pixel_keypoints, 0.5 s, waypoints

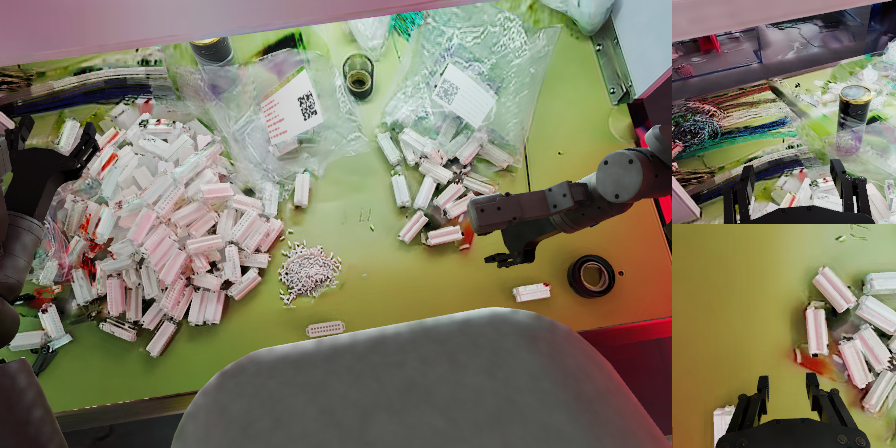R 229 31 850, -44 33 84, -18 -95 27, 36. L -355 -123 727, 9 -87 48, 99 12 2, 72. Camera 889, 0 -26 -97

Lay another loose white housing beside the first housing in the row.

R683454507633526507622469507
